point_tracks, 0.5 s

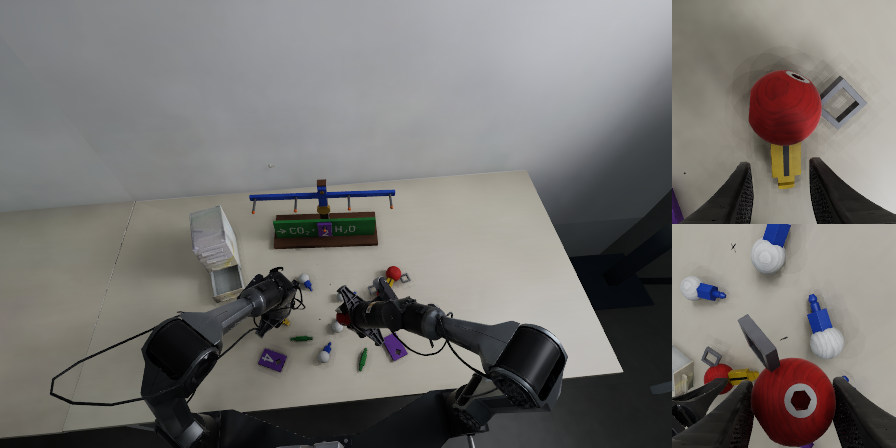R 27 234 903, -47 25 84, 57 82 8, 45. L -156 245 965, -14 48 87, 52 -71 48, 33. Camera 983, -3 -56 -83
0: (373.2, 314.9, 0.802)
1: (339.2, 306.2, 0.901)
2: (353.7, 326.7, 0.906)
10: (278.2, 301.9, 0.861)
11: (283.9, 306.6, 0.978)
12: (272.3, 322.8, 0.953)

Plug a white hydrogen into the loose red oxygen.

0: (373.1, 314.9, 0.802)
1: (344.2, 313.3, 0.903)
2: (348.7, 319.6, 0.904)
10: (288.4, 313.7, 0.826)
11: (297.9, 311.3, 0.948)
12: (278.3, 326.8, 0.928)
